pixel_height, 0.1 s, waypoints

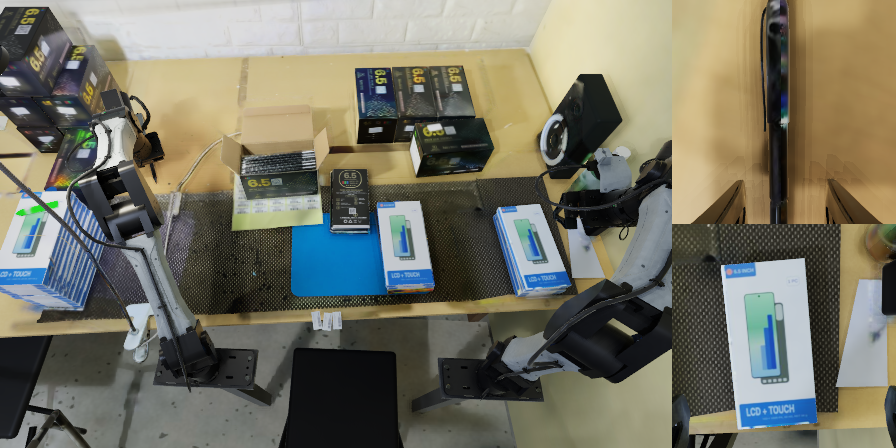R 486 695 393, -3 92 40, 100 1 6, 98. L -493 888 660, -15 94 31, 92 2 40, 40. Camera 917, 0 88 47, 100 0 0

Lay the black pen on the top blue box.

R583212222500499499501 L150162017503498499499
